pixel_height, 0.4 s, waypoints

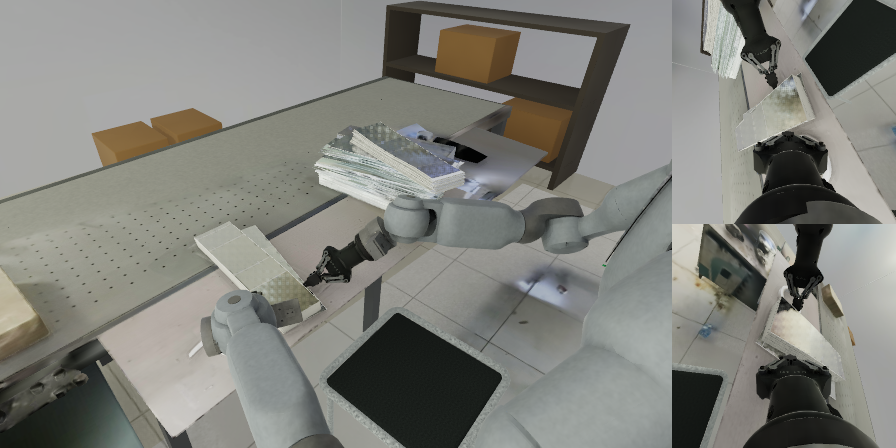R -77 671 717, -79 62 -3, -58 -71 40, 0. L -163 668 635, -9 66 75, 23 74 -63, 0. Camera 688, 0 57 82, 100 0 0

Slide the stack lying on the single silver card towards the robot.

R303284041500498502500 L269304038503503499500
